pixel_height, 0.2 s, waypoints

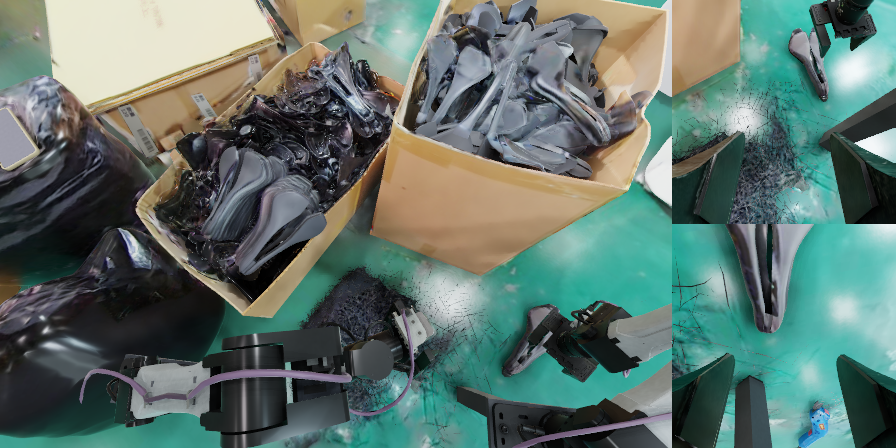R 517 908 -17, 26 96 -1, 66 -19 -73, 84. L 151 692 24, 89 30 33, 41 -23 -88, 70. Camera 1063, -5 93 37, 100 5 0

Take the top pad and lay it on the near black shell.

R566345186513497485501 L425335371500500500501
